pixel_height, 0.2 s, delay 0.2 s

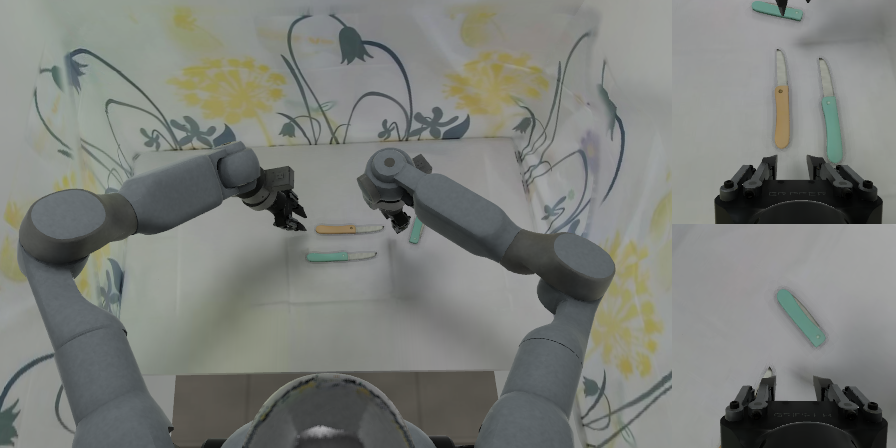R 154 1147 522, 14 99 9, 54 0 -84, 40. L -56 1155 527, 43 90 5, 1 5 -100, 32. Camera 1237, 2 91 41, 100 -2 0

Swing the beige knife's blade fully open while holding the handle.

R397224097500500500501 L301222095500500500501
